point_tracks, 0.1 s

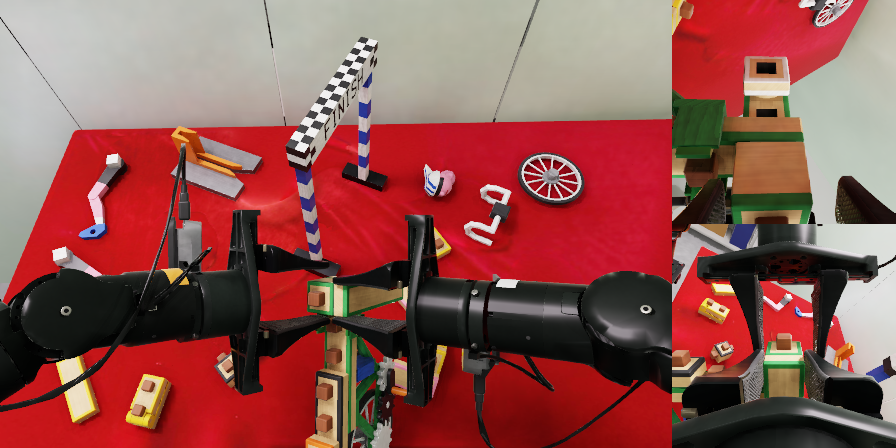R 13 73 449, -85 -1 53, 1 -100 -1, 31. L -23 68 466, 83 -1 56, -1 -100 -1, 48. Camera 693, -4 -52 -85
0: (476.1, 314.6, 0.386)
1: (349.5, 327.1, 0.450)
2: (349.9, 273.9, 0.449)
10: (192.6, 306.1, 0.399)
11: (312.9, 258.4, 0.466)
12: (313.6, 326.8, 0.467)

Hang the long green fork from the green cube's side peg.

0: (476.4, 315.3, 0.384)
1: (349.3, 310.3, 0.448)
2: (349.7, 289.3, 0.448)
10: (194.6, 309.5, 0.399)
11: (315.7, 263.6, 0.466)
12: (314.8, 332.6, 0.466)
